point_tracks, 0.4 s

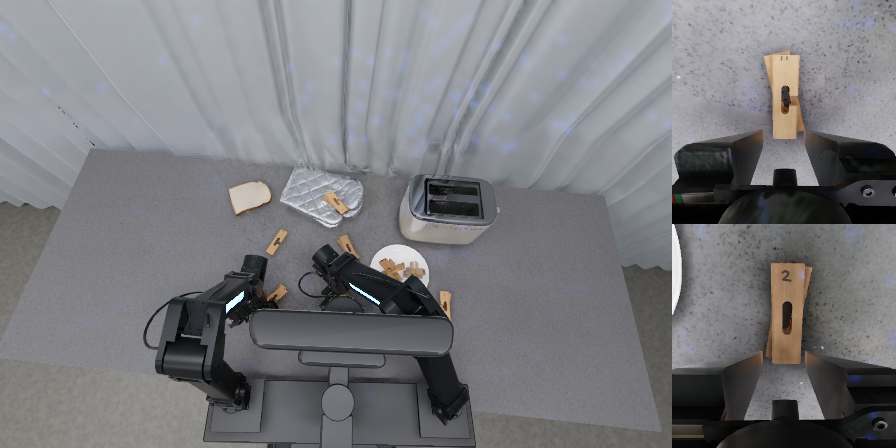R 18 204 1012, 0 39 92, -70 66 -28, 38. L -217 234 995, -1 39 92, 65 70 -29, 41. Camera 1054, 1 -39 -92
0: (342.6, 282.0, 0.902)
1: (348.4, 284.5, 1.020)
2: (335.3, 298.1, 1.004)
10: (254.8, 294.7, 0.884)
11: (269.3, 310.4, 0.986)
12: (257.3, 294.7, 1.004)

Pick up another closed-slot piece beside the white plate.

0: (342.1, 281.7, 0.902)
1: (347.4, 284.6, 1.020)
2: (334.3, 298.1, 1.003)
